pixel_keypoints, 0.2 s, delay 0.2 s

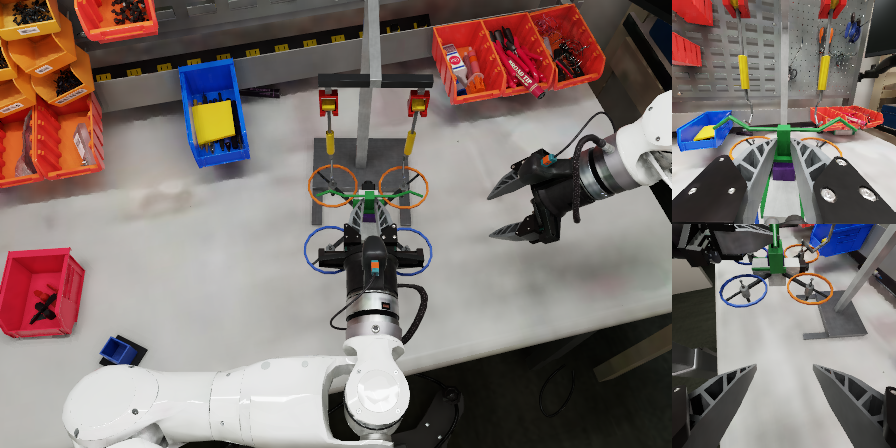R 254 -13 854, -61 32 72, 8 -88 46, 64. L 50 -26 817, 2 -85 53, 100 1 -1, 14. Camera 916, 0 -47 -88

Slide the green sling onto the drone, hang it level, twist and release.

R730446500662526499659452501 L533549516538447516525447516
